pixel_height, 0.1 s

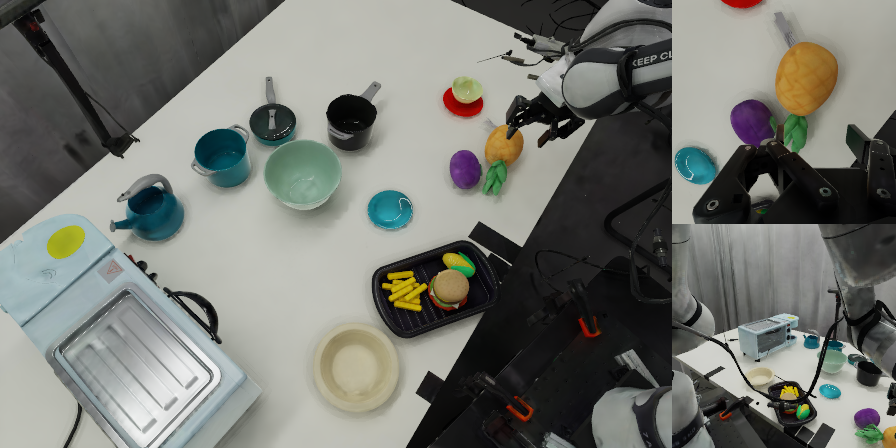R 402 767 592, -16 99 1, 97 16 -19, 66. Camera 890, 0 89 45, 100 0 0

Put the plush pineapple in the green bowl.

R526149120502502502499
